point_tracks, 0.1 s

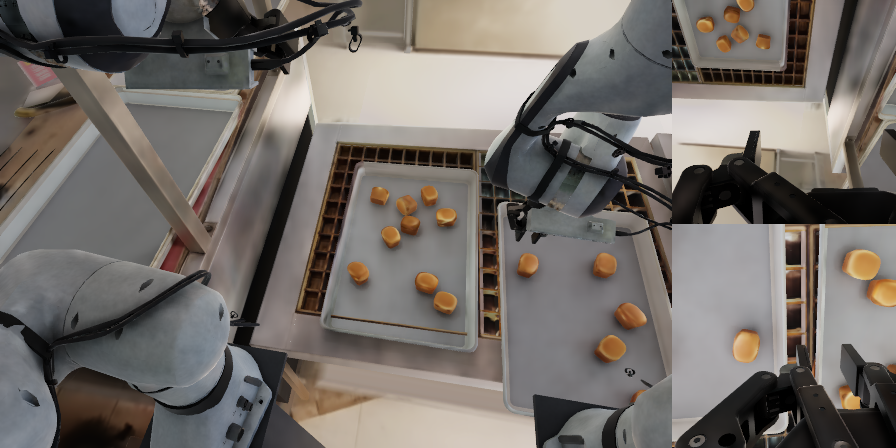R 406 26 853, 2 56 83, -98 -14 12, 29. L -110 -214 555, 20 12 97, -98 -5 21, 88. Camera 719, -10 -56 -82
0: (550.7, 201.8, 0.753)
1: (539.0, 237.7, 0.850)
2: (515.0, 234.3, 0.856)
10: (213.4, 14.4, 0.438)
11: (220.6, 70.4, 0.566)
12: (293.6, 68.0, 0.543)

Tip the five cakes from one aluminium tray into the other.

0: (541.3, 212.3, 0.782)
1: (533.1, 245.8, 0.877)
2: (509.4, 242.8, 0.884)
